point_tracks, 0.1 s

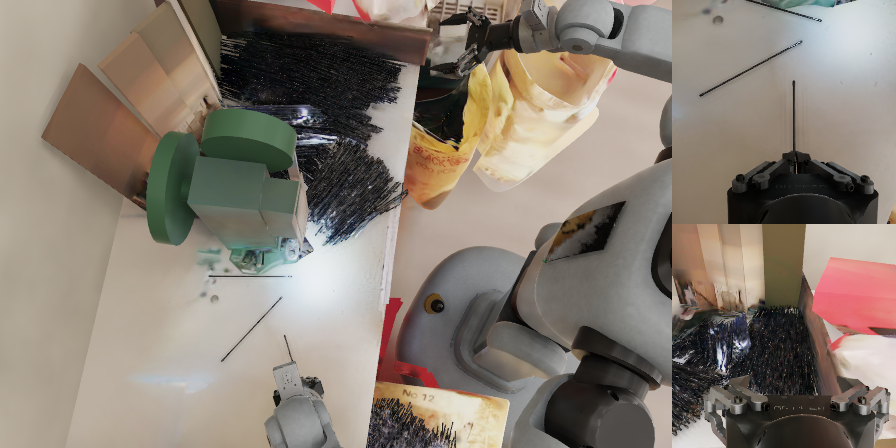R 200 -365 1182, -80 -6 60, 24 -94 23, 102. L -78 316 1168, -9 0 100, 95 -30 8, 3. Camera 1270, 0 -25 -97
0: (489.4, 38.4, 1.110)
1: (427.3, 72.3, 1.168)
2: (439.3, 20.7, 1.196)
10: (298.8, 397.3, 1.049)
11: (303.0, 377.7, 1.169)
12: (292.0, 381.4, 1.167)

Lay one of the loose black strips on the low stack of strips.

10: (306.8, 377.4, 1.054)
11: (309.6, 360.3, 1.175)
12: (300.2, 363.3, 1.173)
